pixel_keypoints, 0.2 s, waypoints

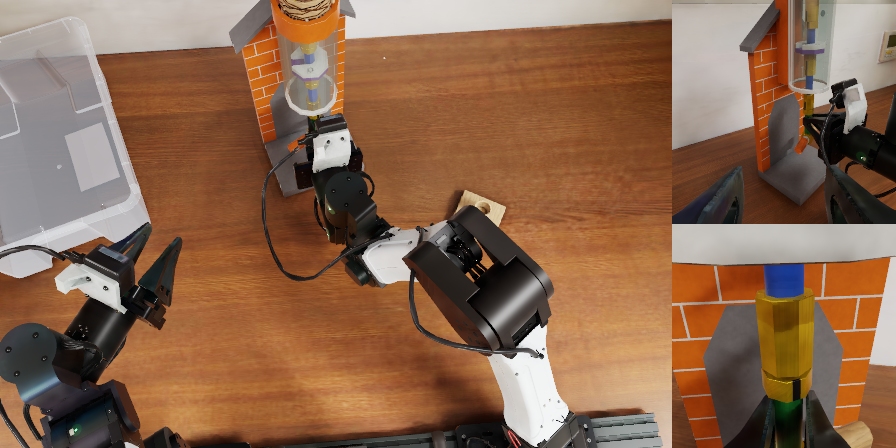R -31 -157 868, -26 -89 37, 97 -24 9, 14. L -209 19 662, 45 -82 36, 89 42 -16, 39. Camera 893, 0 -37 -93

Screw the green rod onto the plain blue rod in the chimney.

R511446503474354500486347500 L265657500348540500304507501
